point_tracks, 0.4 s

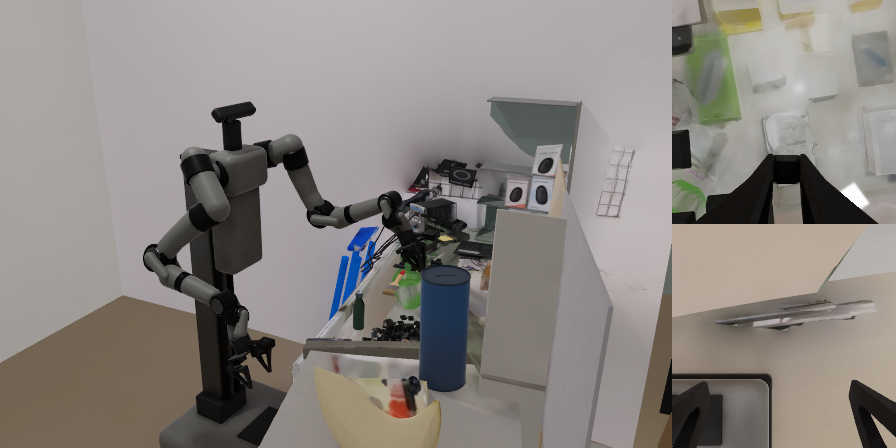R -228 453 1751, 43 90 7, -50 31 -81, 89. L 280 144 1938, 43 90 5, -54 30 -78, 16. Base. Camera 825, 0 -94 -34
0: (241.0, 341.0, 1.743)
1: (270.0, 367.6, 1.796)
2: (247.6, 386.5, 1.707)
10: (405.8, 234.9, 1.933)
11: (419.0, 269.8, 1.924)
12: (423.7, 265.9, 1.952)
base: (0.000, 0.000, 0.000)

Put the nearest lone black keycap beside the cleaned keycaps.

0: (241.1, 341.0, 1.743)
1: (270.1, 367.5, 1.796)
2: (247.5, 386.6, 1.707)
10: (405.9, 237.5, 1.937)
11: (420.2, 271.5, 1.933)
12: (422.9, 269.3, 1.950)
